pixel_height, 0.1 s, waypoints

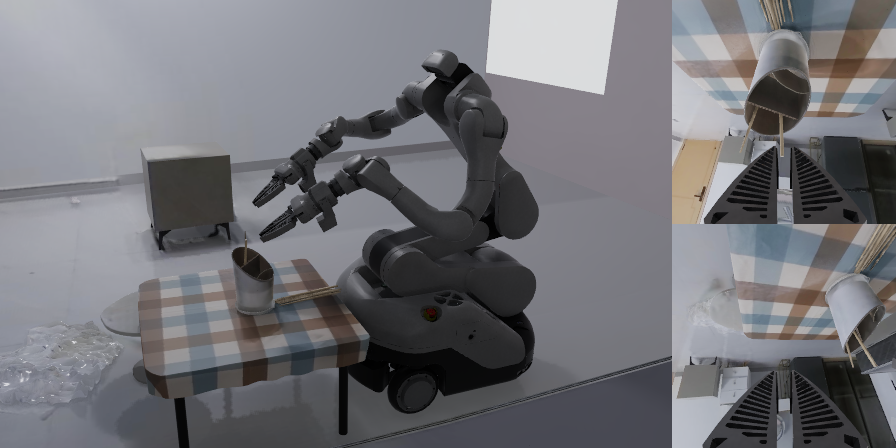R -258 635 1948, -71 54 -46, 49 -9 -87, 17. L -209 657 1697, -83 54 -12, 19 9 -98, 17. Camera 897, 0 34 94, 100 0 0

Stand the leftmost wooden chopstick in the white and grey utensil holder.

R258202262500500501501 L276226273499501501501
